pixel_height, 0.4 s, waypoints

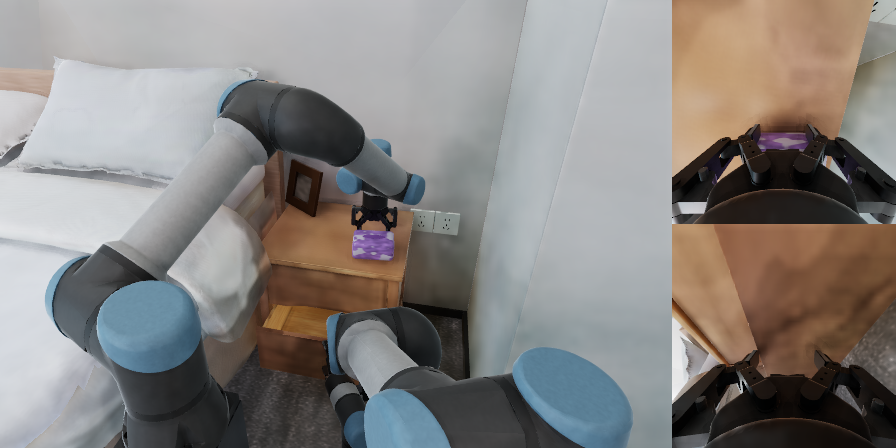R -31 962 905, -32 11 94, -3 99 -12, 85. L 115 699 1154, 0 100 6, 99 0 -10, 72. Camera 1202, 0 50 87, 100 0 0

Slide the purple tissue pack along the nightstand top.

R321375231497500500500 L375243506501513500501
